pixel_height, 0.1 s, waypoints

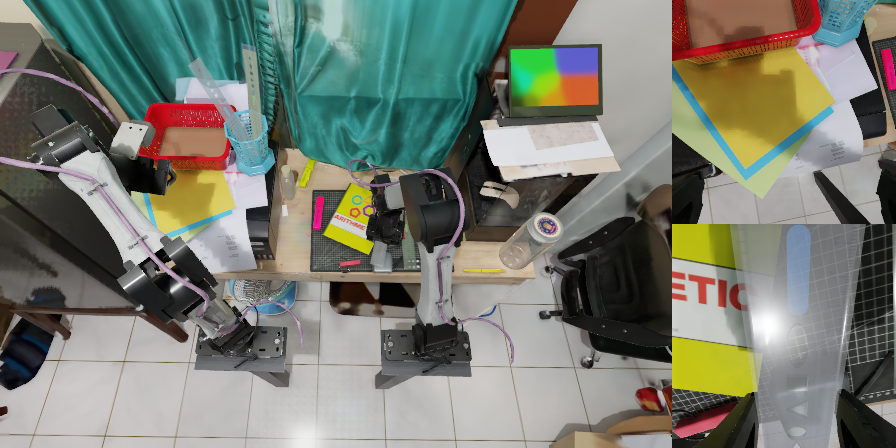R 149 1019 467, -1 100 -2, 97 0 -23, 39. L -377 649 449, 11 85 52, 98 -1 -20, 89. Camera 1081, 1 89 46, 100 -1 0

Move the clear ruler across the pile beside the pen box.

R397242060502497500493 L150173432500500500501
